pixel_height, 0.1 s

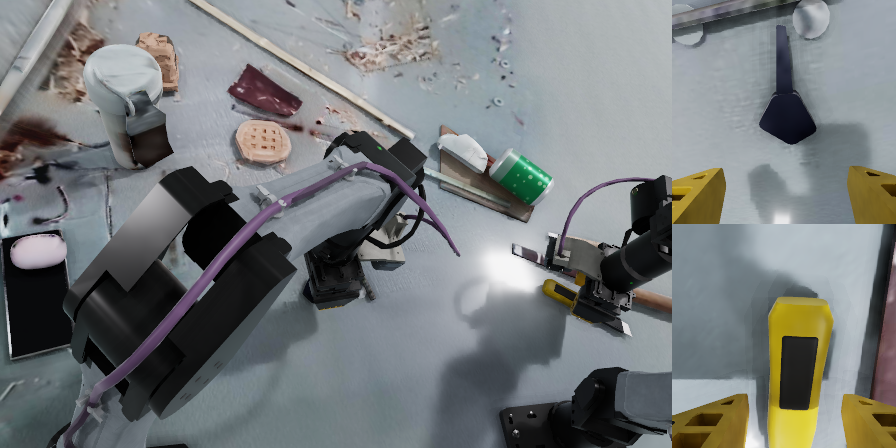R 556 668 288, 1 100 0, 38 0 92, 44. L 124 633 271, 0 100 -1, 24 -1 -97, 60. Camera 697, 20 86 47, 97 -23 0

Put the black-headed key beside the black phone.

R592272090500502501501 L320272064500500500501
